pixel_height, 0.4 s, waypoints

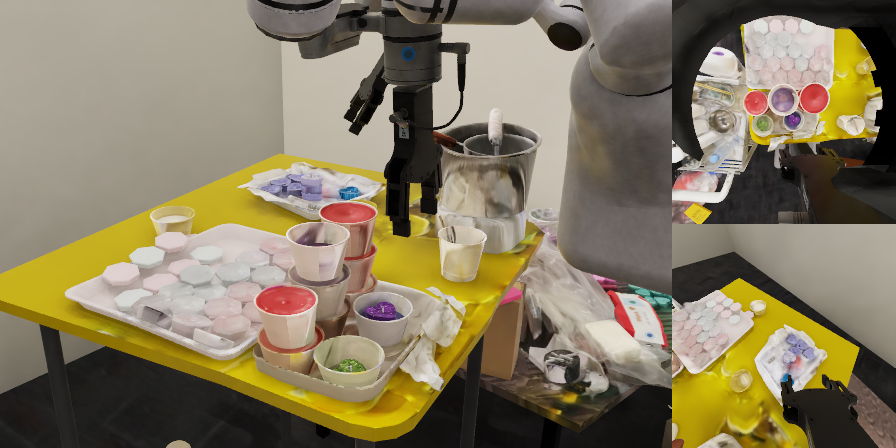R 31 326 1202, -50 86 -1, -12 -6 99, 61. L 85 295 712, 7 100 0, 54 -3 84, 60. Camera 462, 0 40 92, 100 0 0

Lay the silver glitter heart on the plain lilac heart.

R361116142499501500501 L415213167500500500502
